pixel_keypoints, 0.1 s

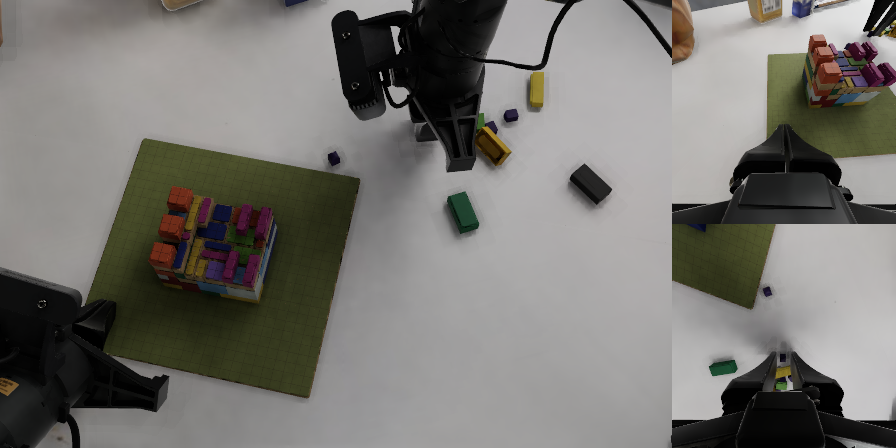R 78 -90 767, -5 40 91, -13 -91 39, 18. L -184 73 709, 23 -38 90, 96 26 -14, 0. Camera 688, -2 -40 -92

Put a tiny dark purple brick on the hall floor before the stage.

R613229505594376505588326503 L187765501281652503258641503
